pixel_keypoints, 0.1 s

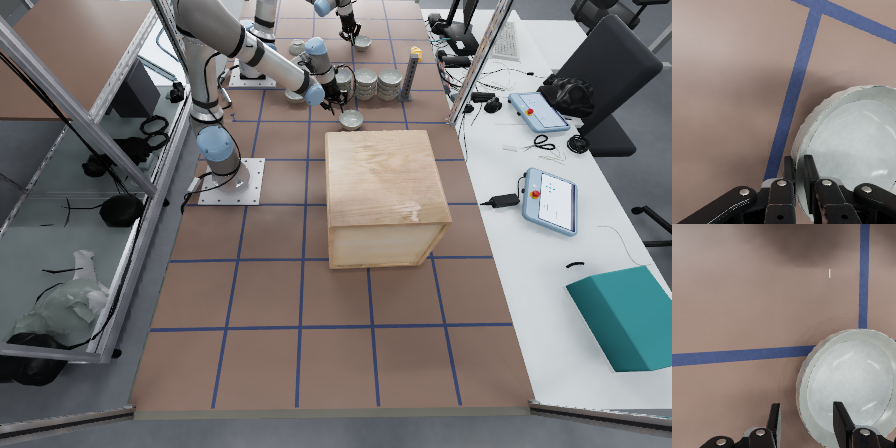R 8 -524 1324, 28 46 84, 96 -15 -24, 40. L 99 -1060 1666, 27 39 88, 92 -38 -11, 11. Camera 997, 2 -48 -88

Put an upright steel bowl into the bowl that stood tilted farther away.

R494299500495335501509329499 L512196494518227495515229494
